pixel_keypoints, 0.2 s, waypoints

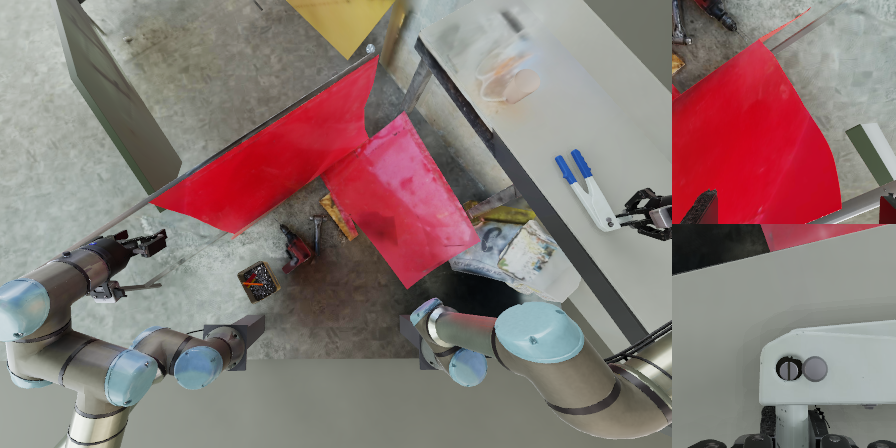R 776 -12 763, -2 16 99, -32 -94 14, 20. L -462 22 685, -1 -34 94, -100 1 -1, 88. Camera 1568, 2 -15 -99

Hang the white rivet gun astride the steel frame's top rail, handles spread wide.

R843478483791498488787487484
